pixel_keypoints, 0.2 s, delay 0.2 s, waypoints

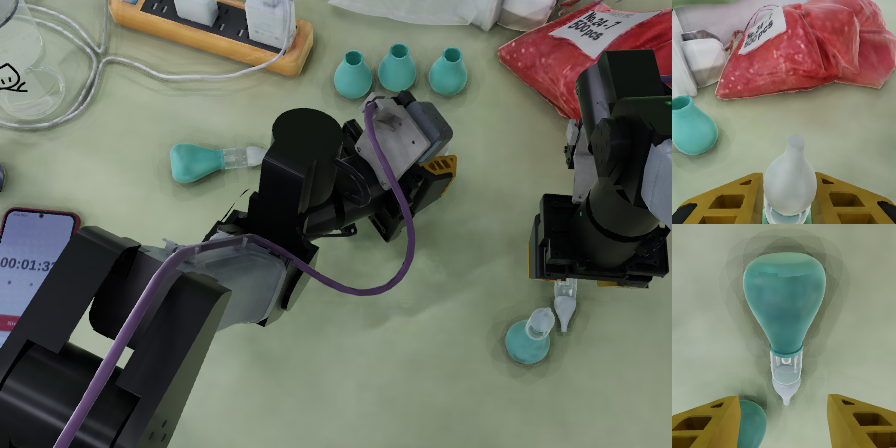R 220 43 792, -2 42 91, 100 9 -2, 41. L 97 -69 829, 81 -36 46, 54 78 -32, 19. Camera 801, 0 -39 -92

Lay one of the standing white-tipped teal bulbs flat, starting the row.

R779487500707566500768574500 L488427403588402447567358441
